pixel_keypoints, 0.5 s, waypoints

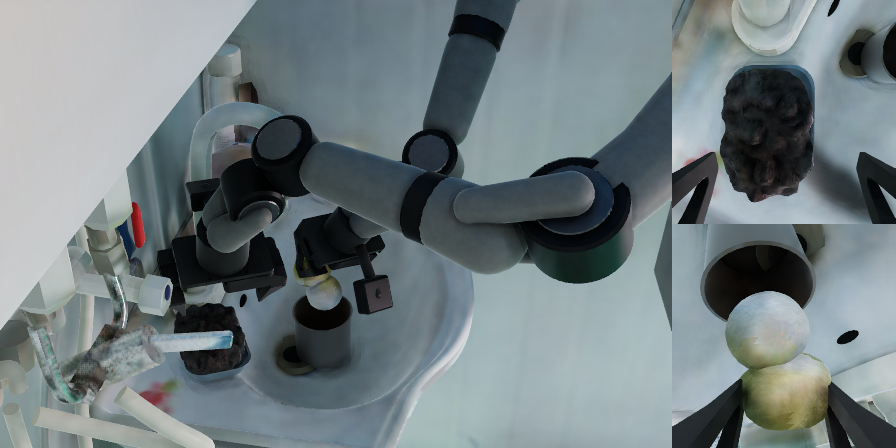R -26 57 1131, -40 49 78, -82 19 -54, 48. L -135 88 987, -12 62 78, 95 -16 28, 88. Camera 830, 0 -84 -55

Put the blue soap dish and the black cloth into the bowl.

R524522516504578511469591517 L381543495425619496332647495
